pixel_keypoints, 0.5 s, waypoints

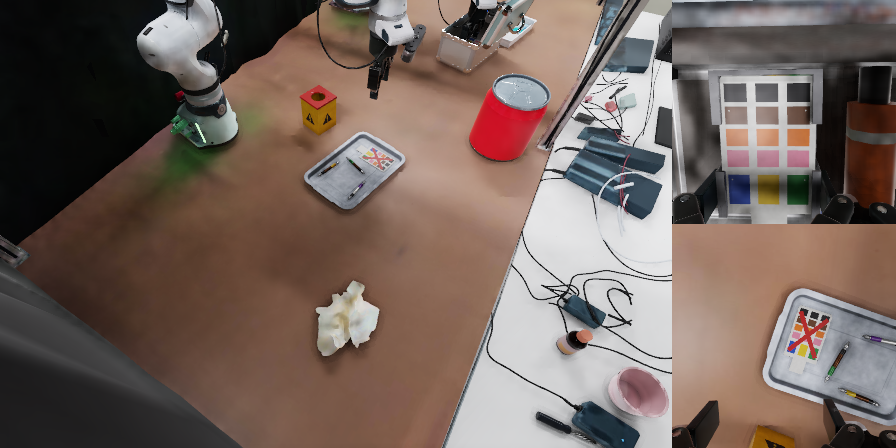R 124 -390 1040, 1 56 83, -38 77 -51, 87. L 558 -759 1516, 1 55 83, -70 60 -39, 77. Camera 868, 0 -56 -83

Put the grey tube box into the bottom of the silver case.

R547239500548282502537316498 L639193507624244505638228508
